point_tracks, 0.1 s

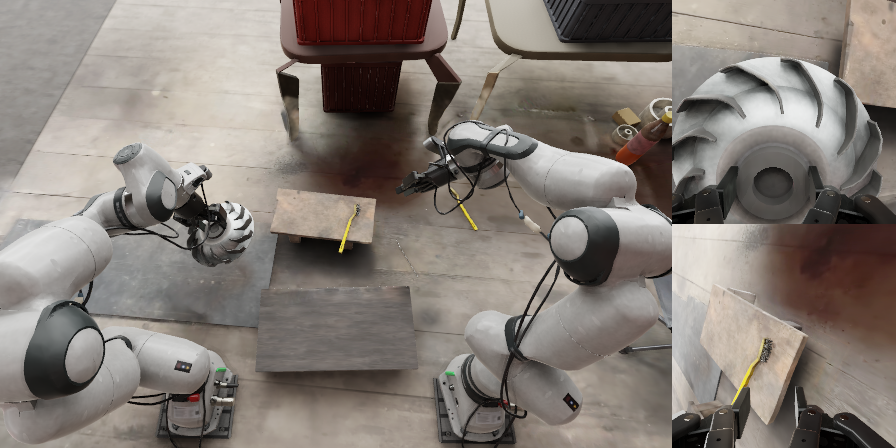R 210 -102 1194, -70 35 62, 69 11 72, 42. L -354 8 1112, 26 45 85, 97 -12 -23, 62. Camera 1210, -1 -46 -89
0: (436.5, 175.0, 1.120)
1: (397.6, 189.7, 1.172)
2: (408.7, 193.2, 1.216)
10: (190.2, 206.4, 1.010)
11: (227.0, 225.0, 1.103)
12: (201.9, 228.3, 1.121)

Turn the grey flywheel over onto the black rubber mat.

0: (445.1, 173.7, 1.124)
1: (407.6, 189.7, 1.187)
2: (419.9, 192.2, 1.227)
10: (191.8, 210.4, 1.018)
11: (218.6, 229.7, 1.120)
12: (205.5, 230.5, 1.126)
